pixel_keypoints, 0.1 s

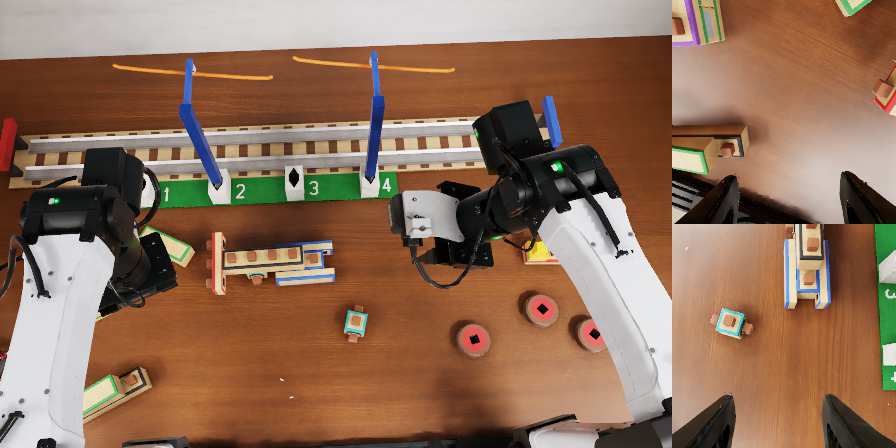R 110 26 730, -54 30 78, -7 -95 32, 44. L -261 89 746, -11 39 91, 89 -37 27, 50. Camera 899, 0 -37 -93

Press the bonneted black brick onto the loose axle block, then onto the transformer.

R652487500586567499580492501 L274568490318587496268638484
